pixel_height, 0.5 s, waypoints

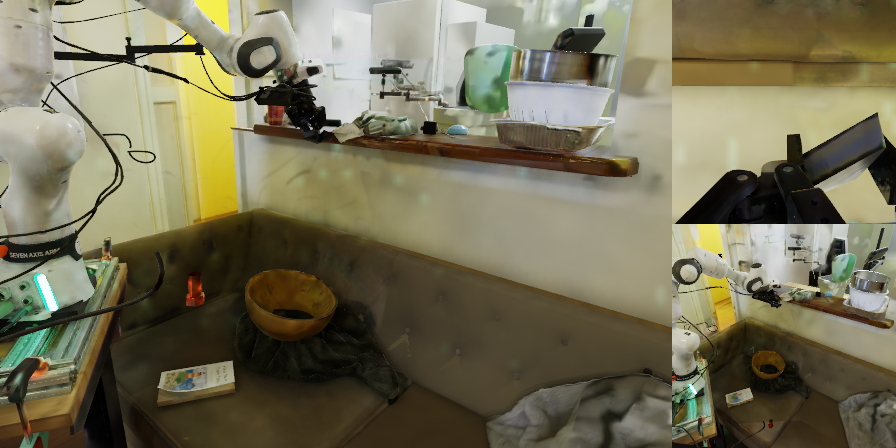R -61 145 1256, 31 90 31, -74 2 67, 41. Camera 780, 0 31 95, 100 0 0

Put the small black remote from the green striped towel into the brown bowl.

R298204448487495513460
